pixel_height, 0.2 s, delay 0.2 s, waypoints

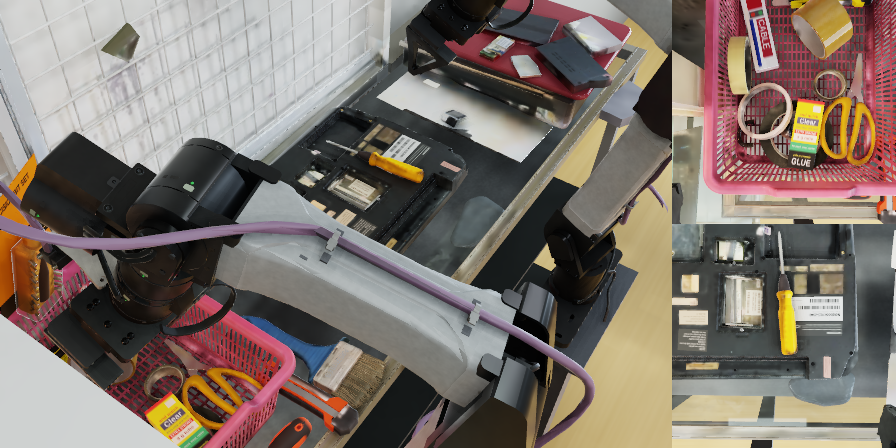R 125 573 846, -35 90 24, 58 1 82, 90. L -193 560 399, -39 88 27, 58 1 81, 90. Camera 875, -1 73 68, 100 1 0

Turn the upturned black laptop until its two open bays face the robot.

R440048282493488495439 L155286295494536501440
